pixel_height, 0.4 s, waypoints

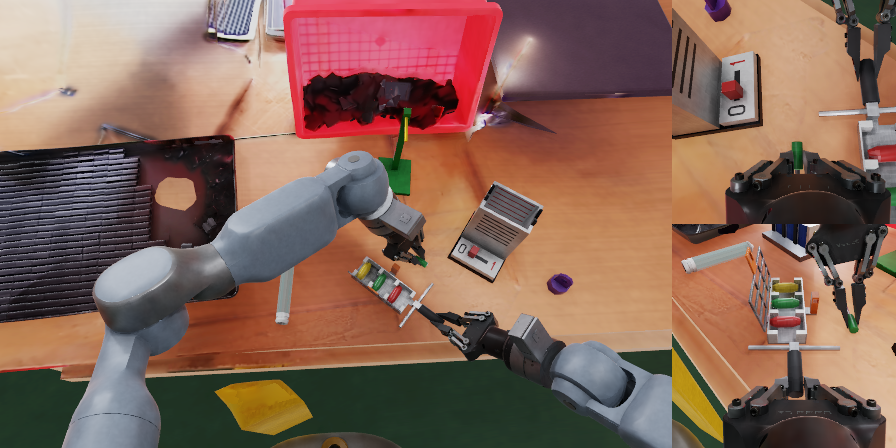R 207 888 216, -55 70 45, 63 -1 78, 17. L 184 888 339, 47 87 -10, -60 23 -77, 12. Camera 901, 1 90 43, 100 -1 0

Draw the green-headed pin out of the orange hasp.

R437320013500500500483 L420260014501500500488
